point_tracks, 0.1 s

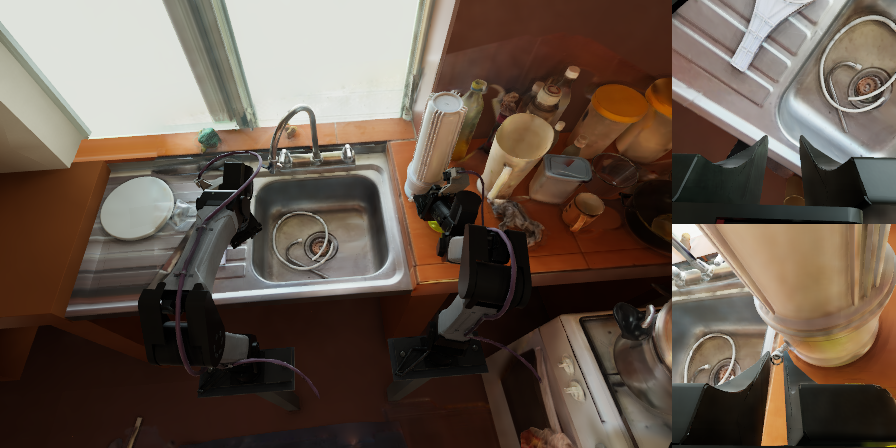R 233 -75 997, -30 -67 68, 92 -2 38, 12. L -233 35 898, -28 16 95, 78 -54 32, 30. Camera 1085, -2 -52 -86
0: (440.4, 226.2, 0.916)
1: (414.3, 197.1, 0.991)
2: (423.8, 197.1, 1.003)
10: (245.0, 231.0, 0.785)
11: (252.0, 232.4, 0.906)
12: (234.8, 243.4, 0.890)

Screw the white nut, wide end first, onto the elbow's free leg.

0: (439.5, 226.2, 0.917)
1: (415.2, 196.9, 0.993)
2: (421.2, 196.9, 1.001)
10: (245.0, 231.1, 0.785)
11: (252.1, 232.3, 0.907)
12: (234.6, 243.6, 0.890)
